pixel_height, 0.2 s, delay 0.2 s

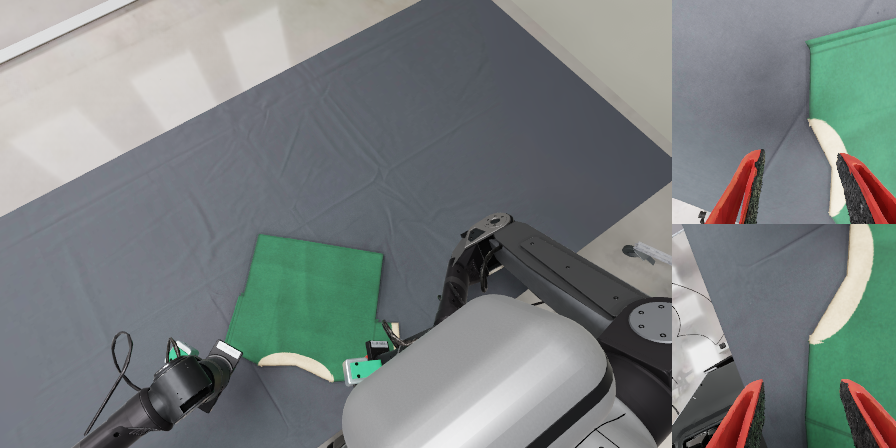R 46 816 -39, -60 77 -22, -14 17 98, 40. L -209 780 -24, -4 100 7, 46 -4 88, 39. Camera 926, 0 94 33, 100 0 0

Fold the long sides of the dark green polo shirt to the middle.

R359380111500500500501 L226359086486496469501
